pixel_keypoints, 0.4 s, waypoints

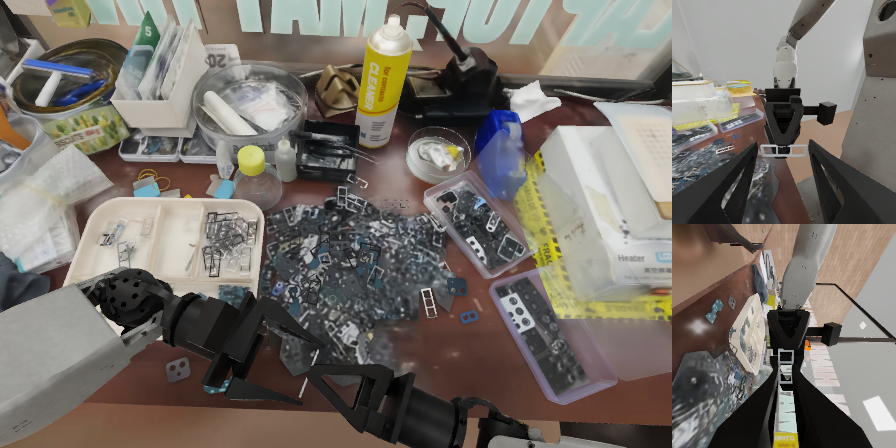R -19 167 408, -93 -35 13, 5 -46 -89, 16. L -34 161 406, 93 34 -12, -36 83 -43, 60. Camera 586, 5 -45 -89

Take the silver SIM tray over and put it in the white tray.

R586792501483726488483723516 L373657500457762510480677492
